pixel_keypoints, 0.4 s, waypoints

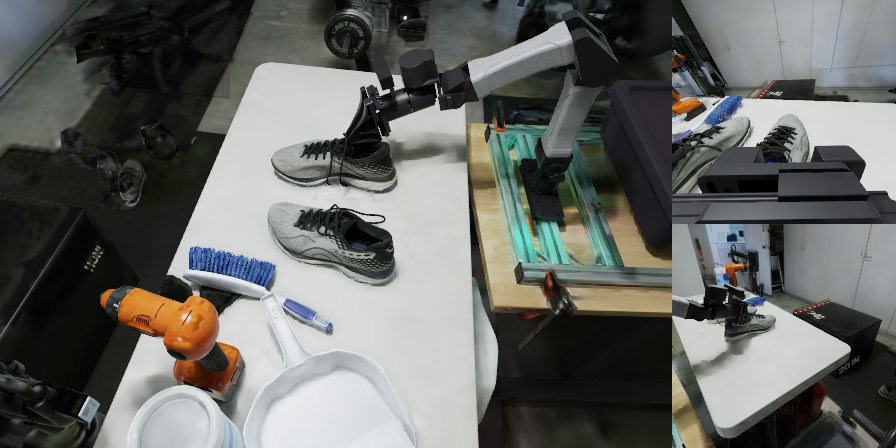R 33 -191 974, -94 31 16, -13 -73 67, 19. Camera 768, 1 -58 -81

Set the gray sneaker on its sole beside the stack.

R566345498516382492512361502
